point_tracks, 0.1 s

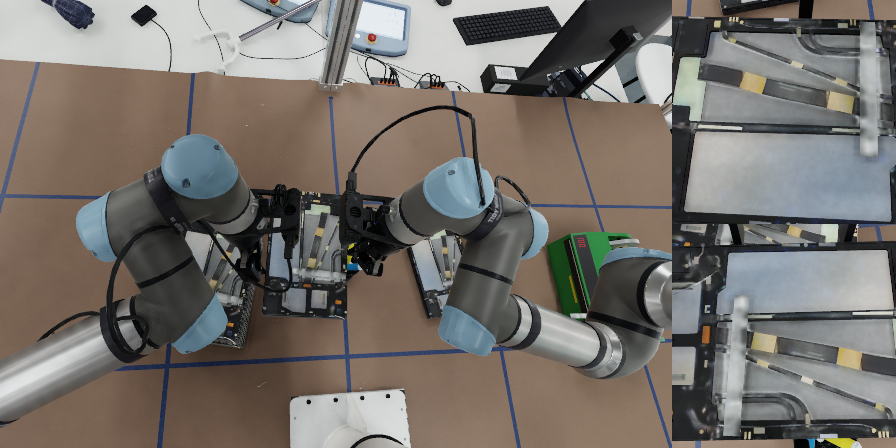R 35 53 772, -40 33 85, 2 -93 37, 0. L -137 47 758, 8 38 92, -1 92 -38, 88. Camera 980, 17 -37 -92
0: (387.0, 232.4, 0.670)
1: (354.6, 257.2, 0.768)
2: (354.7, 247.1, 0.776)
10: (244.0, 224.6, 0.647)
11: (260.1, 277.2, 0.737)
12: (264.8, 222.4, 0.778)

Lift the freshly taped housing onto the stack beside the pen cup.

0: (370.7, 236.4, 0.666)
1: (339.3, 261.0, 0.763)
2: (339.6, 250.9, 0.771)
10: (230.3, 225.4, 0.644)
11: (248.1, 278.5, 0.733)
12: (254.5, 223.4, 0.775)
